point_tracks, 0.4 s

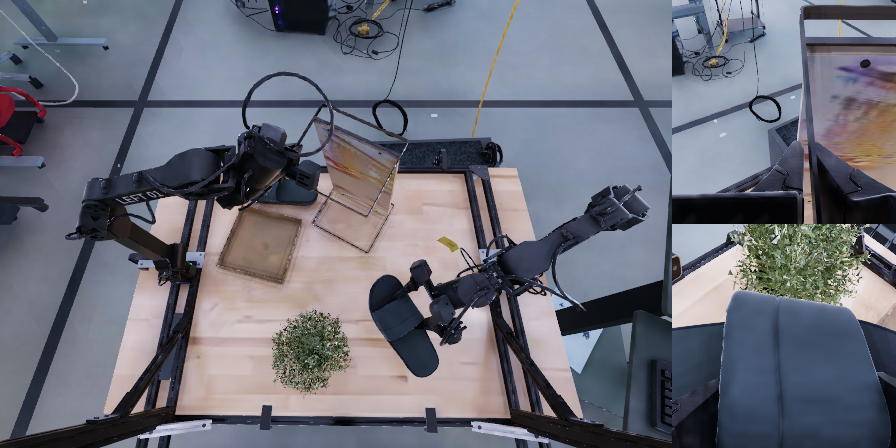R 151 189 699, -78 42 46, -46 -89 1, 66. L -79 -159 667, 46 -54 70, 87 44 -23, 2. Camera 931, -1 -41 -91
0: (457.8, 293.3, 0.644)
1: (414.3, 328.1, 0.699)
2: (396.0, 293.1, 0.700)
10: (262.2, 172.5, 0.582)
11: (302.6, 149.9, 0.664)
12: (293.7, 145.8, 0.669)

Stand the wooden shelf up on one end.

0: (457.7, 293.2, 0.644)
1: (410.3, 320.4, 0.699)
2: (399.9, 300.7, 0.699)
10: (268.4, 163.9, 0.587)
11: (306.9, 144.5, 0.672)
12: (298.9, 140.8, 0.677)
